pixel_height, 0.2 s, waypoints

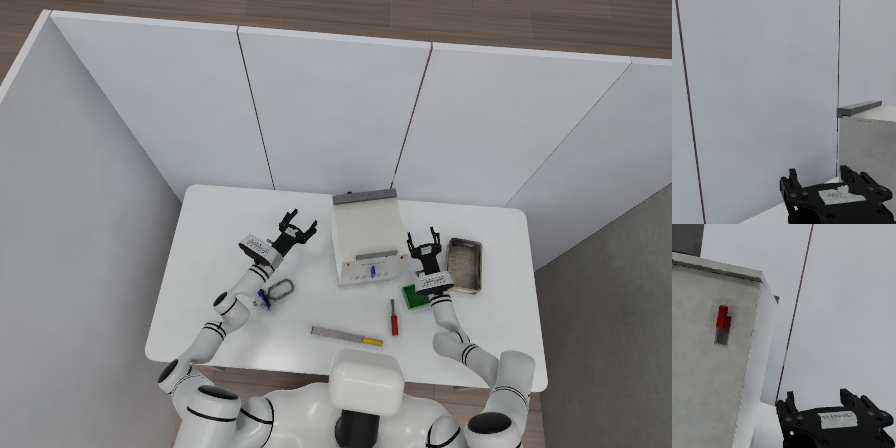R 281 1121 474, -14 12 98, 96 -24 17, 62. L -71 1075 500, 53 16 84, 85 0 -53, 62. Camera 1269, 2 91 41, 100 -2 0

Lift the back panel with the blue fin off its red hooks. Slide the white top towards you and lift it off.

R426254151485486504490 L308220251491527510491
